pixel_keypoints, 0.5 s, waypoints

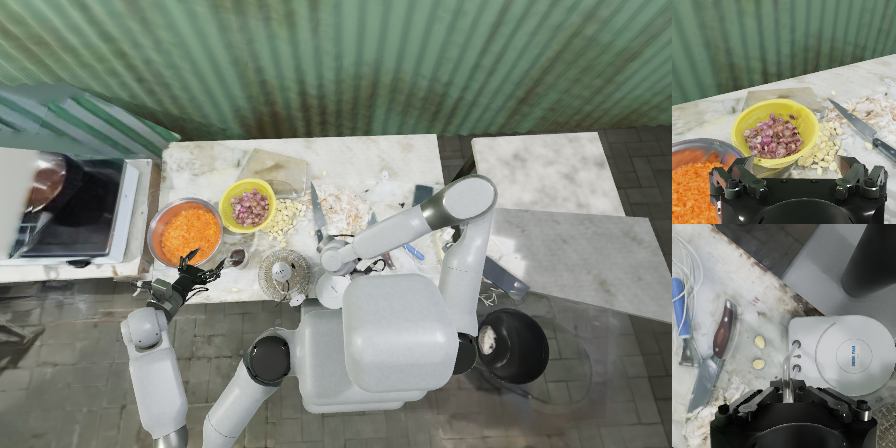R 58 142 1156, 17 18 97, -72 70 0, 8. L -391 94 1062, 29 -56 78, 94 33 -11, 88. Camera 1308, -1 -31 -95

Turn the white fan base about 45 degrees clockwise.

R518560496526566493521568495
